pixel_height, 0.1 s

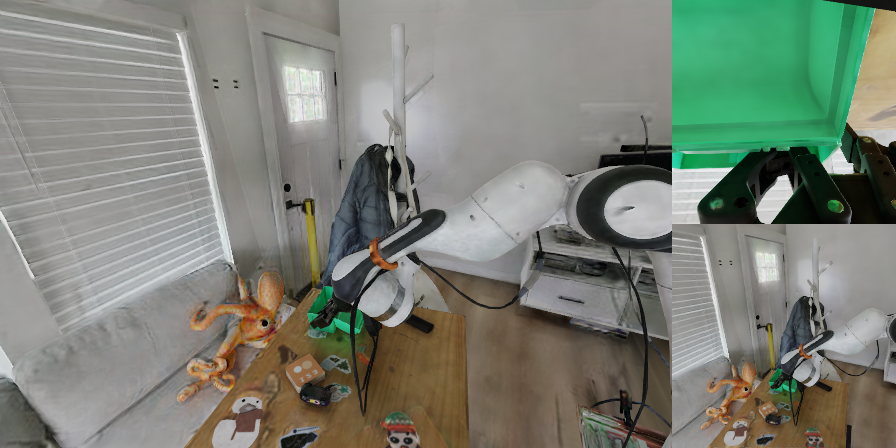R -84 539 655, -65 72 24, -36 -2 -93, 36. Camera 578, -2 36 93, 100 6 0

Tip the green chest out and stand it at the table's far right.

R316317052502499501501
